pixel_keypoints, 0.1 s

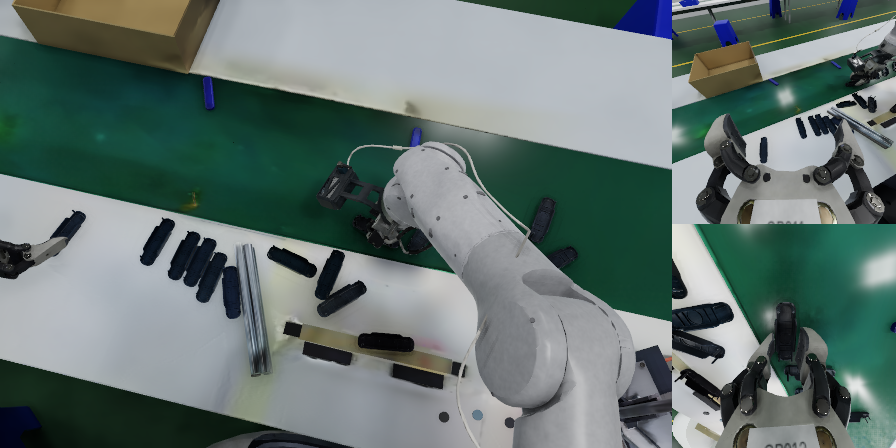R 72 10 1035, -21 24 95, 52 -79 32, 29. L -397 -21 794, 57 -62 54, 81 55 -22, 126. Camera 975, 0 -38 -92

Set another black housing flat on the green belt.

R562481501531529500548489503
